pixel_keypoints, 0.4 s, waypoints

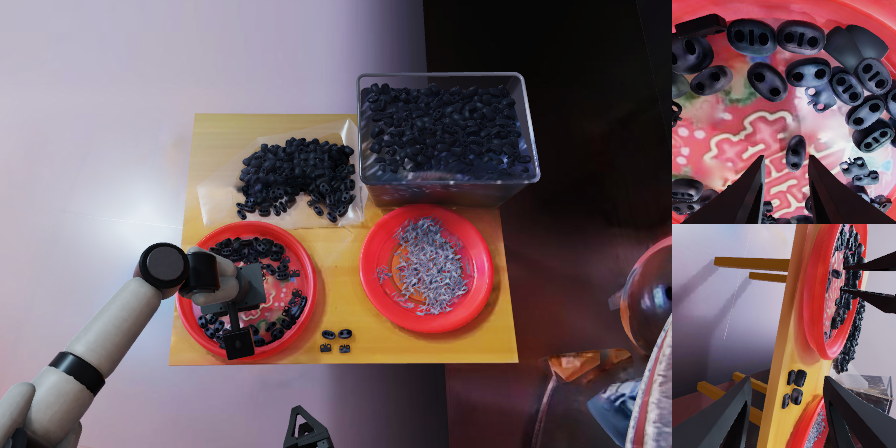R -54 308 872, -31 -55 78, -20 -76 -62, 45. L -164 133 965, 1 35 94, -98 20 -6, 27. Camera 980, -1 -36 -93

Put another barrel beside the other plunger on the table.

R488882501470810499461779502 L392591516393621513416614514
